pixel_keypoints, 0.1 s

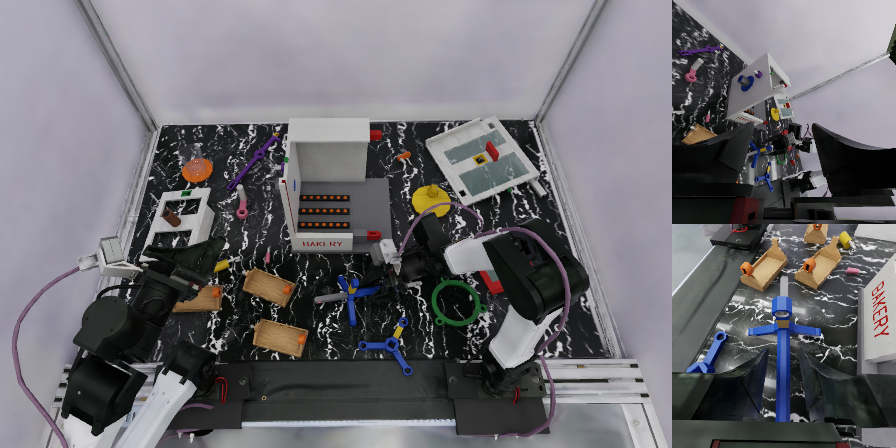R 71 151 980, -91 37 16, -25 -82 51, 44. L -217 44 721, 27 -83 49, 51 -31 -80, 86. Camera 959, -1 -52 -86

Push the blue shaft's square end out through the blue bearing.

R581574501535618504528584501 L340638500
